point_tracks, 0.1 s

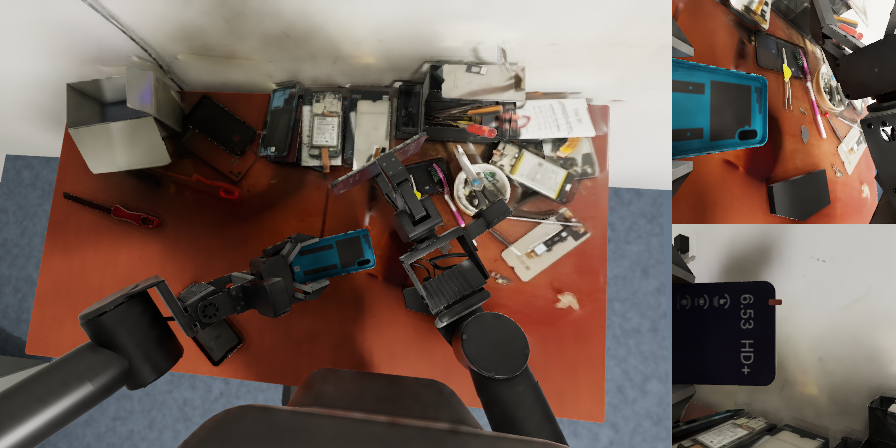R 75 -90 494, -48 -87 14, 8 12 99, 74. L -31 69 582, 79 -24 57, 23 97 10, 76. Camera 666, -9 -11 -99
0: (422.3, 232.9, 0.477)
1: (385.5, 157.1, 0.447)
2: (381.2, 174.9, 0.541)
10: (259.5, 283.4, 0.514)
11: (325.2, 285.4, 0.586)
12: (313.0, 235.9, 0.577)

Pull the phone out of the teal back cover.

0: (422.4, 232.8, 0.477)
1: (385.4, 157.8, 0.451)
2: (381.5, 174.1, 0.536)
10: (284.5, 279.5, 0.527)
11: (346.0, 279.3, 0.589)
12: (339.8, 250.3, 0.593)
